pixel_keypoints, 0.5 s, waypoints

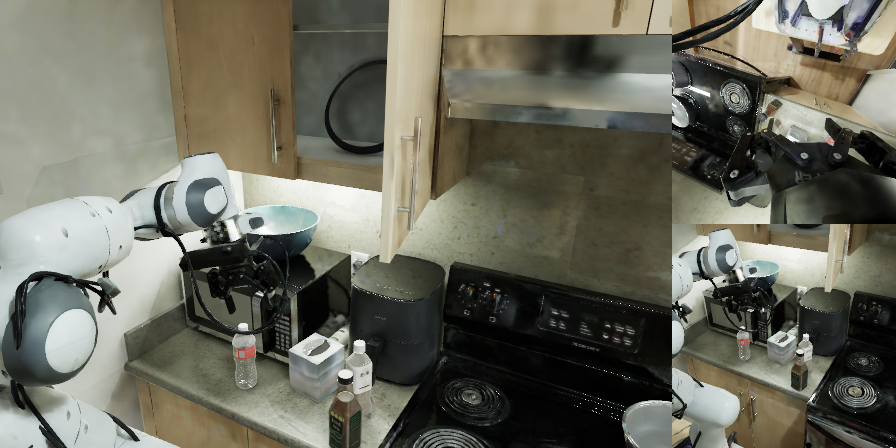R -178 185 1075, 25 93 27, -93 16 32, 89. Camera 965, 0 -94 -35

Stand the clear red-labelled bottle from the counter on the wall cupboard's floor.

R393575552439625575395653546
